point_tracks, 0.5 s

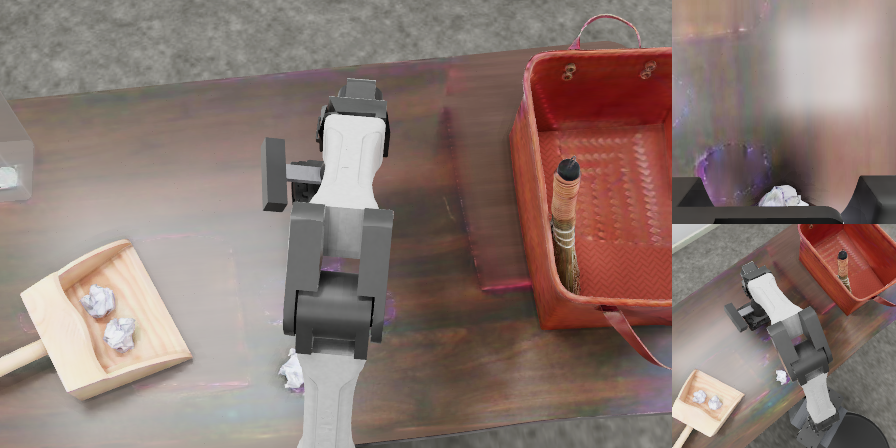R 10 -9 1131, -32 40 86, -7 -91 40, 40. Camera 1050, 0 -39 -92
0: (373.5, 179.8, 1.028)
1: (344.3, 237.2, 1.119)
2: (341.4, 198.4, 1.143)

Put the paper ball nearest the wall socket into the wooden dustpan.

0: (374.3, 179.8, 1.026)
1: (344.4, 233.2, 1.119)
2: (342.0, 202.5, 1.138)
